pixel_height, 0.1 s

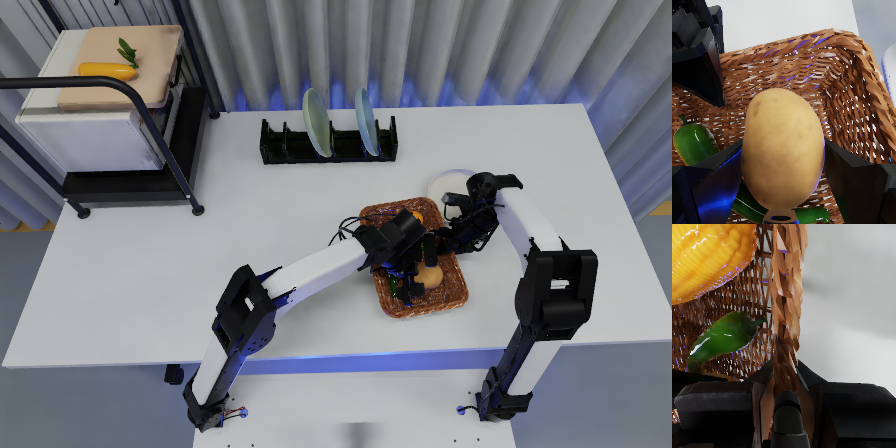R 231 861 430, -43 90 -9, 89 44 14, 9. L 172 845 364, 54 84 4, -2 6 -100, 61. Camera 947, -2 86 51, 100 2 0

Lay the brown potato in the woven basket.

R439253088499500502491 L419279099499501501460
